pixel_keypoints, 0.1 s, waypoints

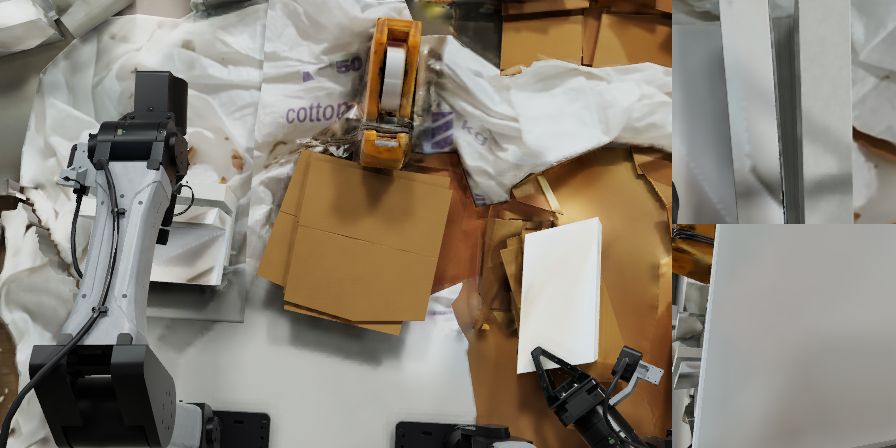R 284 183 871, -51 -70 50, 45 28 85, 39. L -259 -40 871, -37 14 92, 13 -97 20, 96. Camera 983, 0 -17 -98

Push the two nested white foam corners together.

R772814499705697497712704501 L318425491315387492300515494
